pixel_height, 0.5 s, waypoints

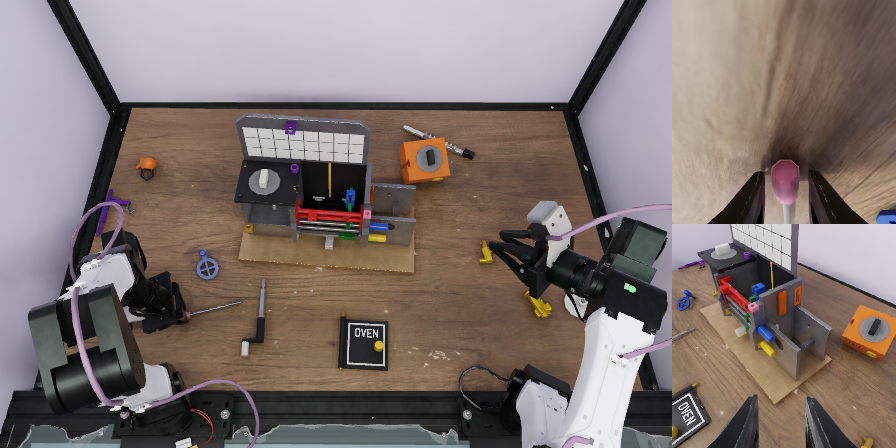R 268 713 393, -66 37 65, 70 0 71, 22. L -298 963 366, 29 95 9, -28 0 96, 22. Camera 979, 1 86 51, 100 -1 0

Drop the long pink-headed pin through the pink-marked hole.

R502242266501501500499 L174303076500500500478
